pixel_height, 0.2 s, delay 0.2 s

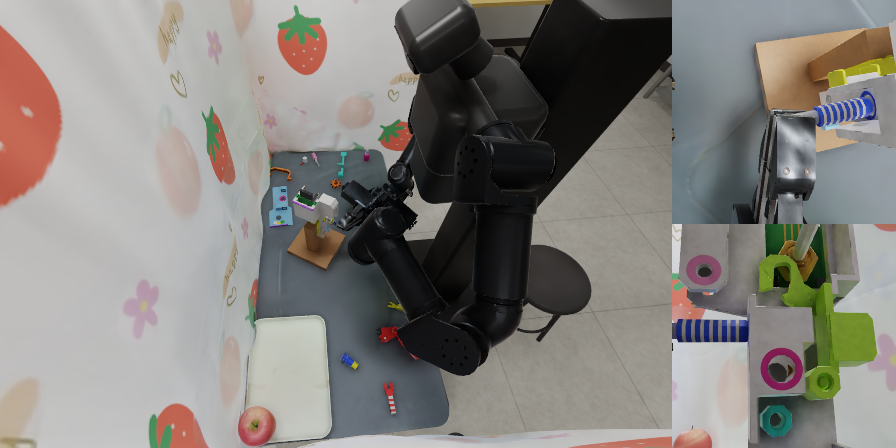R 23 797 538, -67 -25 -70, -12 97 -23, 9. L 83 774 470, -25 95 20, 64 1 77, 22. Camera 956, 0 83 56, 100 0 0

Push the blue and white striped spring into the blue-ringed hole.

R341224160500500500491 L365240182500500500499
